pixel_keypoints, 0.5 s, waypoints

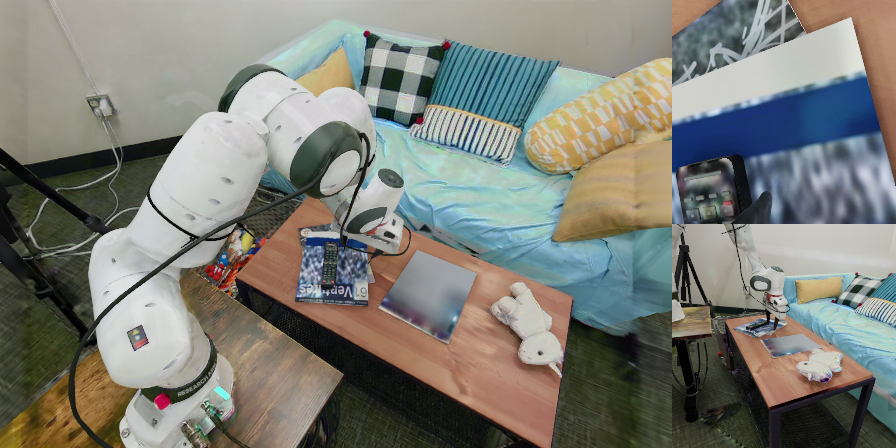R 63 99 1104, -17 62 76, 93 36 -9, 80. Camera 1369, 1 -68 -73

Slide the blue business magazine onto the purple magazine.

R530513500506539498536557500
